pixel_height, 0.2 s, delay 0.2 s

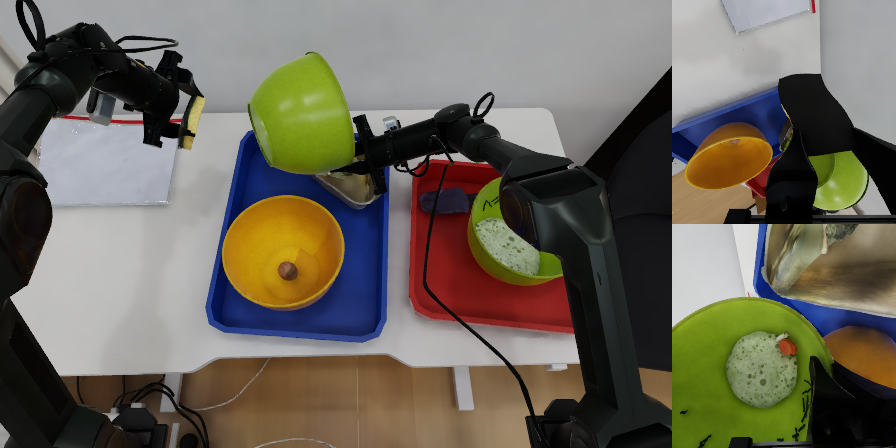R 3 685 469, -87 50 3, 30 57 -77, 7. L -241 570 493, 28 89 36, 22 -43 88, 55. Camera 849, 0 89 45, 100 0 0

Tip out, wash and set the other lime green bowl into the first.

R337168165461518522493 L190114279500500500463
